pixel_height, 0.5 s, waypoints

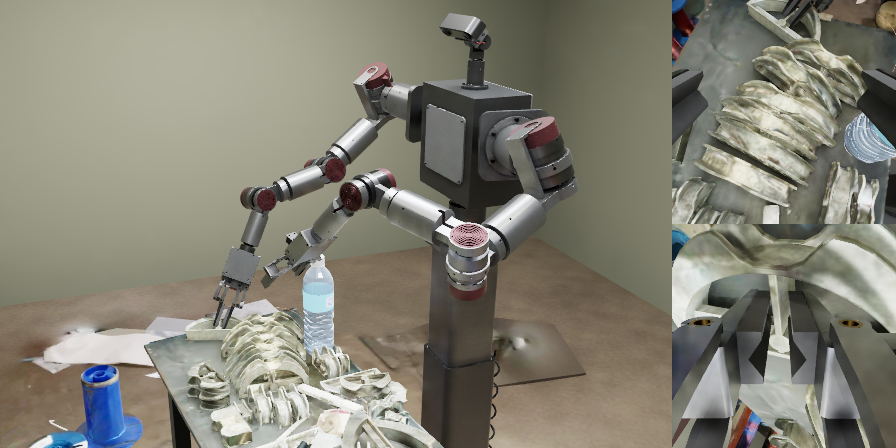R -307 932 1791, -33 85 -41, 94 34 -4, 10. L -130 713 1584, -48 73 48, 71 0 70, 81. Camera 966, 0 34 94, 100 0 0

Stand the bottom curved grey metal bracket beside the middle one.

R223305082500497500490 L280279253500500500502
